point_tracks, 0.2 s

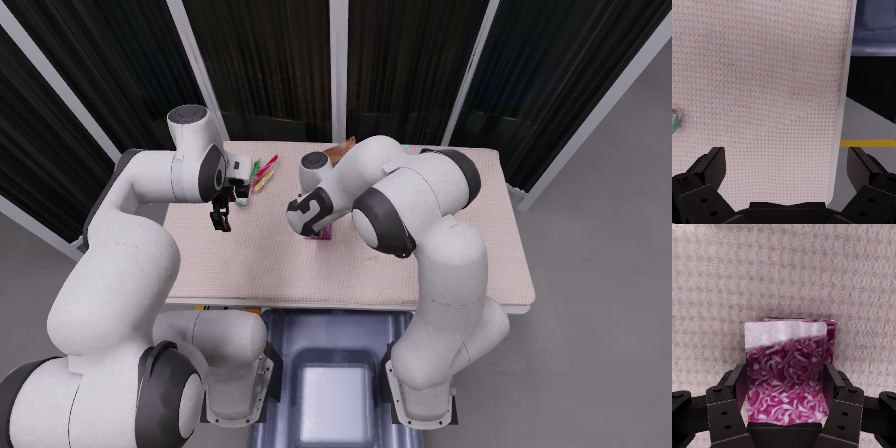R -55 3 1223, 0 50 86, -3 86 -50, 52. L -272 -25 951, -2 53 85, 1 85 -53, 85. Camera 1101, -1 -49 -87
0: (317.7, 205.0, 1.119)
1: (319.7, 215.6, 1.241)
2: (318.5, 234.7, 1.205)
10: (217.1, 184.8, 0.849)
11: (226.2, 231.8, 0.923)
12: (231.8, 197.4, 0.978)

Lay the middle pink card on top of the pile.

0: (316.6, 207.9, 1.112)
1: (319.4, 219.4, 1.231)
2: (317.8, 235.6, 1.202)
